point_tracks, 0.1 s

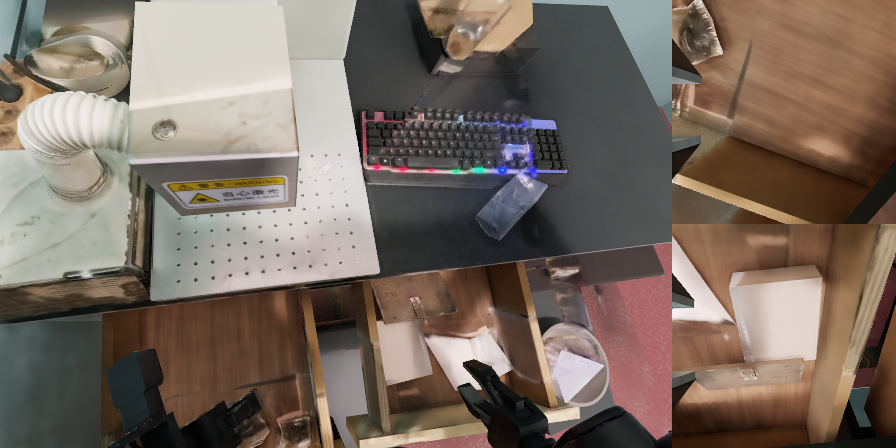R 238 275 548, -33 -34 88, 2 -93 -36, 48. L -141 277 468, 24 13 96, 82 -56 -13, 39. Camera 497, 14 -29 -95
0: (529.4, 444.2, 0.442)
1: (466.7, 392.7, 0.560)
2: (473.4, 363.8, 0.536)
10: (187.3, 453.3, 0.352)
11: (258.2, 397.5, 0.464)
12: (227.8, 416.1, 0.471)

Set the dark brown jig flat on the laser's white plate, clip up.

0: (521.7, 434.3, 0.454)
1: (462.4, 382.4, 0.572)
2: (470.0, 355.3, 0.544)
10: (192.8, 440.0, 0.357)
11: (263.6, 386.7, 0.467)
12: (234.0, 406.3, 0.476)
